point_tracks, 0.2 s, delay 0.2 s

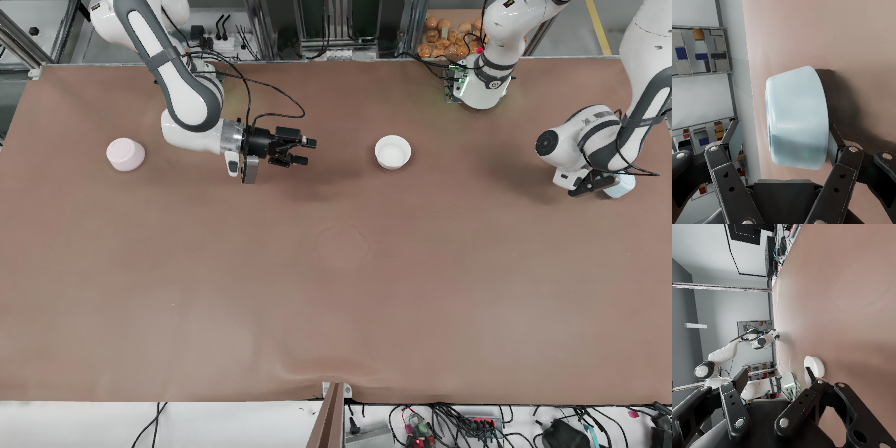R -63 -185 882, 95 13 28, -30 30 90, 88. L 869 -151 1056, 88 19 44, -48 27 83, 78. Camera 1036, -3 -33 -94
0: (265.7, 144.4, 0.848)
1: (317.3, 142.5, 0.833)
2: (307.4, 162.9, 0.930)
10: (592.9, 165.8, 1.003)
11: (595.9, 181.8, 1.097)
12: (632.5, 169.4, 1.016)

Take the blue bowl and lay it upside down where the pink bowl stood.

0: (265.7, 144.4, 0.848)
1: (317.2, 142.6, 0.833)
2: (307.4, 162.8, 0.930)
10: (581.6, 167.5, 1.009)
11: (584.1, 183.8, 1.106)
12: (623.0, 170.5, 1.017)
